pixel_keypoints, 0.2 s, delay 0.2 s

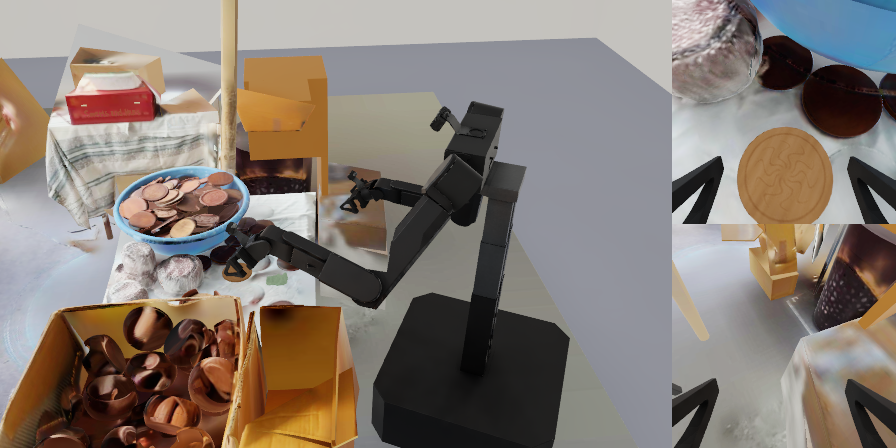R 47 -96 2522, -73 21 65, 41 -63 66, 99. L -298 115 1936, -66 43 61, 36 -54 76, 98. Base. Camera 1229, 0 -83 -56

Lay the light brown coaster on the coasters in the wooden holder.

R535452500506477500518450500 L425535501411542503391579500 B500500500
